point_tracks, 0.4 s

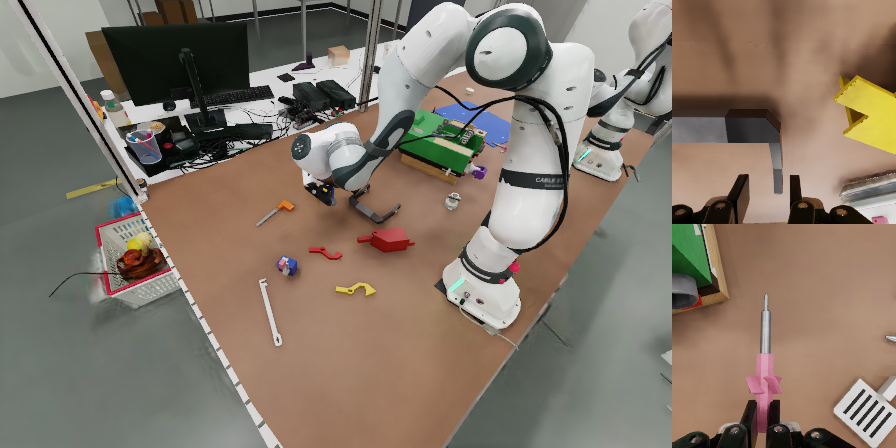R 756 -316 1232, -31 49 82, 74 -42 53, 12. L 57 -129 1041, 41 19 89, -71 -55 44, 32. Camera 752, 7 -67 -74
0: (537.9, 128.7, 1.134)
1: (511.6, 151.0, 1.224)
2: (514.7, 148.9, 1.241)
10: (338.7, 177.0, 0.934)
11: (346.6, 184.6, 1.053)
12: (357.2, 191.7, 1.030)

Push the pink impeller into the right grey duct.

0: (545.9, 135.3, 1.098)
1: (518.0, 156.7, 1.191)
2: (519.4, 154.8, 1.203)
10: (338.6, 177.0, 0.934)
11: (346.6, 184.6, 1.053)
12: (357.3, 191.7, 1.030)
